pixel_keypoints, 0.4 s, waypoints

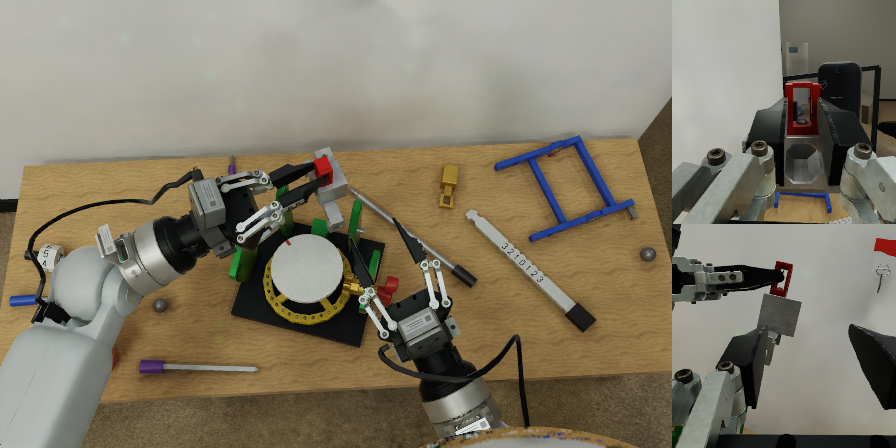R 46 15 754, -45 -89 10, 89 -46 -4, 56. L -24 -57 744, 89 -44 -10, 38 86 -34, 21. Camera 1214, 0 -41 -91

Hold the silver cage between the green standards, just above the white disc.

R561624537492505534552469553 L402475530493416535487396525
